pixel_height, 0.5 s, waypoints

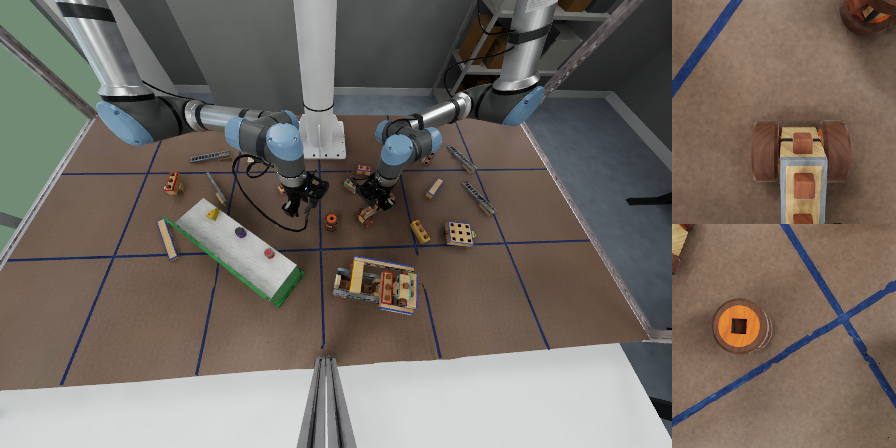R -96 647 361, 0 100 0, -46 0 -89, 62. L 192 717 420, 2 100 1, -64 1 77, 43. Camera 809, 4 91 42, 100 -5 0

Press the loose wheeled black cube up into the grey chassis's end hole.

R301207162500500500501 L373209054500500500501
